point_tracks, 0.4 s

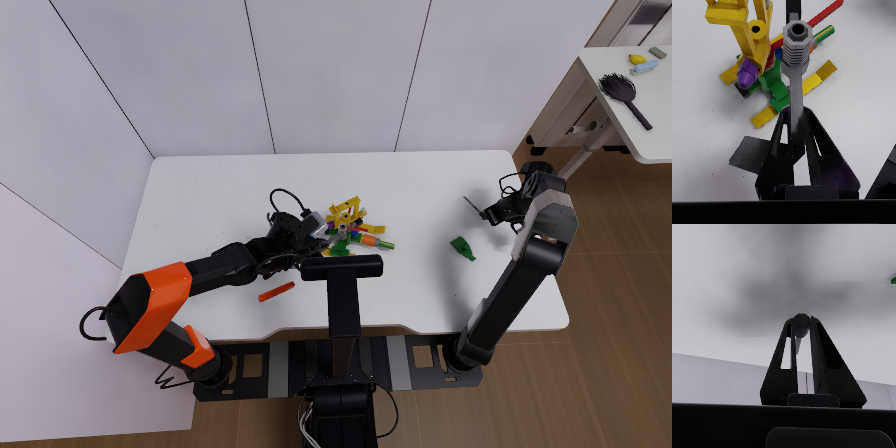R 433 -24 1017, -21 19 96, -86 43 -27, 12. L -28 49 847, 60 -11 80, 62 69 -37, 10. Camera 921, 1 -49 -87
0: (515.0, 205.8, 0.901)
1: (490.3, 213.4, 1.021)
2: (481.9, 218.1, 1.012)
10: (289.4, 252.9, 0.751)
11: (328.2, 248.7, 0.841)
12: (320.7, 239.9, 0.852)

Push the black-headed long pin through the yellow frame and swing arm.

0: (509.8, 201.3, 0.893)
1: (482.1, 208.2, 1.011)
2: (477.8, 212.4, 1.006)
10: (296.1, 258.5, 0.744)
11: (330.0, 247.7, 0.841)
12: (324.0, 242.5, 0.847)
